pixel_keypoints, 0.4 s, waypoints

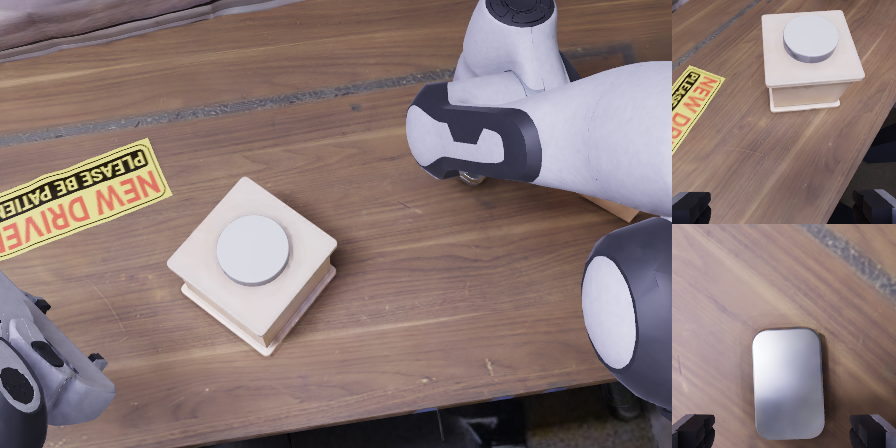R 181 -116 1066, -1 38 93, 66 -69 29, 76. L -278 115 822, 25 11 96, 74 62 -27, 76. Camera 1018, 0 -38 -93

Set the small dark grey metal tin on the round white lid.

R638322561604425555644350555 L151679498261719499198623499
